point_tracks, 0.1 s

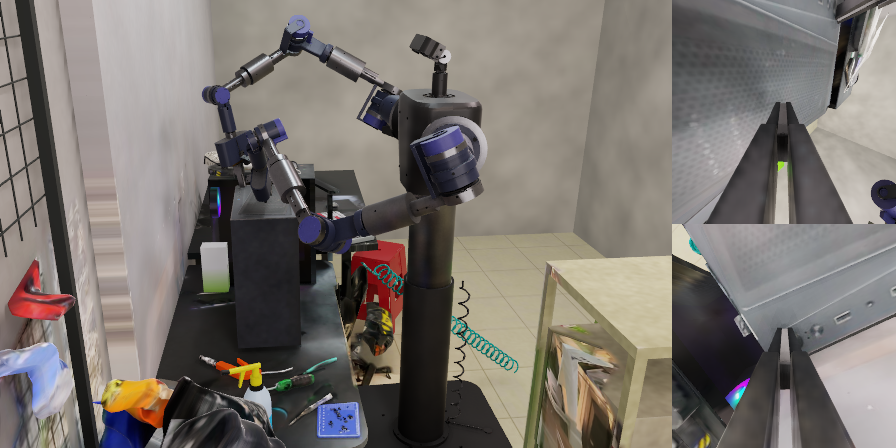R -326 -141 2195, 17 92 35, -40 39 -83, 0. L -216 -103 2034, 6 42 90, 6 -91 42, 0. Camera 1091, 0 -94 -34
0: (234.5, 150.3, 2.153)
1: (243.9, 182.5, 2.203)
2: (240.9, 184.4, 2.187)
10: (262.9, 173.7, 1.926)
11: (269.2, 189.4, 2.038)
12: (268.6, 194.9, 2.030)

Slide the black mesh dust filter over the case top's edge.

0: (234.6, 150.8, 2.154)
1: (243.9, 182.9, 2.205)
2: (240.9, 184.9, 2.188)
10: (262.7, 174.5, 1.925)
11: (268.9, 190.0, 2.038)
12: (268.3, 195.5, 2.029)
